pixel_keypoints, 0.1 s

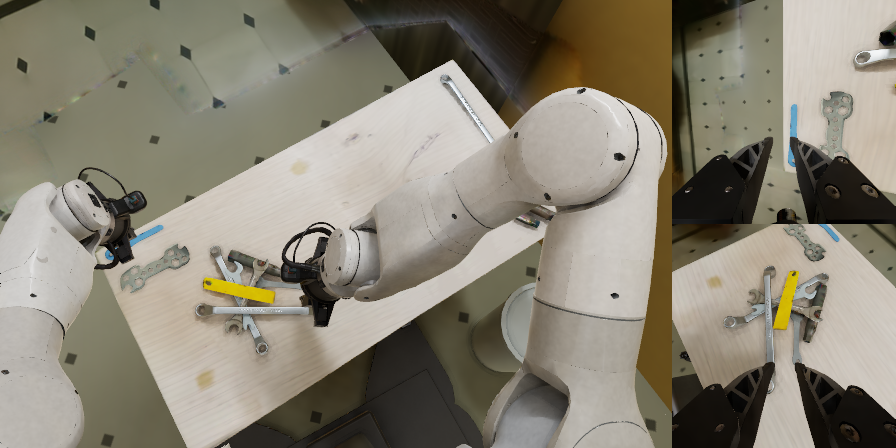R -52 120 899, -40 29 87, 3 -95 33, 27. L -394 1 933, -5 4 100, 49 87 -1, 22. Camera 972, 0 -33 -95

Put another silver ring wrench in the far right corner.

R472599514448639510448597512 L263496500297517500284484500
